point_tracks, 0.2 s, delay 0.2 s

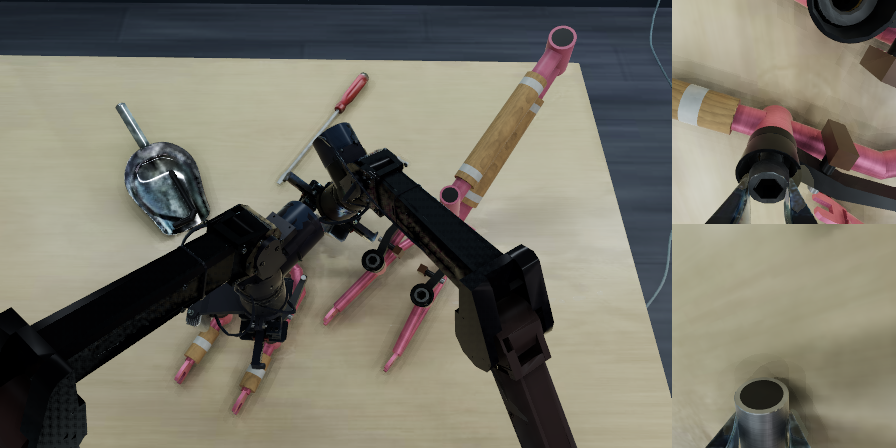R -39 -3 950, -42 27 87, 79 58 20, 25. L -91 143 807, -1 52 86, 7 -85 52, 20. Camera 849, 0 -50 -86
0: (343.4, 199.9, 0.846)
1: (302.0, 214.1, 0.946)
2: (323.3, 229.7, 0.955)
10: (263.1, 288.8, 0.705)
11: (273.7, 311.4, 0.818)
12: (270.0, 337.8, 0.797)

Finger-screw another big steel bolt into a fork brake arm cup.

0: (343.3, 199.9, 0.846)
1: (307.9, 218.4, 0.949)
2: (317.4, 225.4, 0.952)
10: (264.1, 291.2, 0.705)
11: (276.9, 323.6, 0.810)
12: (264.4, 330.4, 0.804)
